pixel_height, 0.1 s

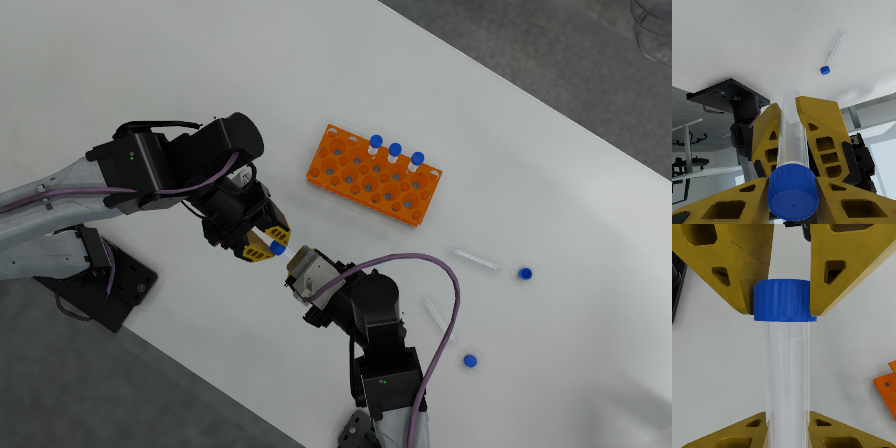R -52 796 12, -66 50 57, 64 -3 77, 13. L -86 749 39, 57 65 -50, 77 -20 61, 20. Camera 971, 0 100 9, 100 0 0

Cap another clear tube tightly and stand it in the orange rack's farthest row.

R305268157492503497487 L270242218499498505487
